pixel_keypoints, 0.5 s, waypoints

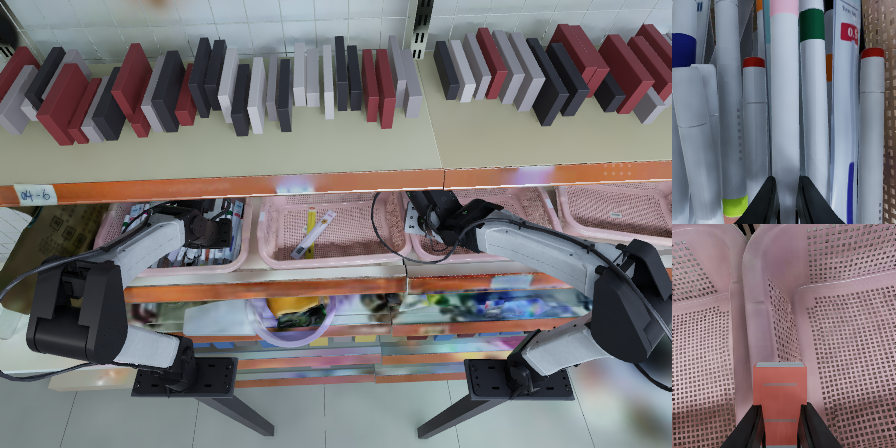R 191 -21 887, -4 -14 99, 99 13 6, 18. L -287 31 943, -4 14 99, 100 0 4, 11. Camera 867, -1 -55 -84

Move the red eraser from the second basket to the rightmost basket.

R630484501604477501612478501 L367511502391520502372520501
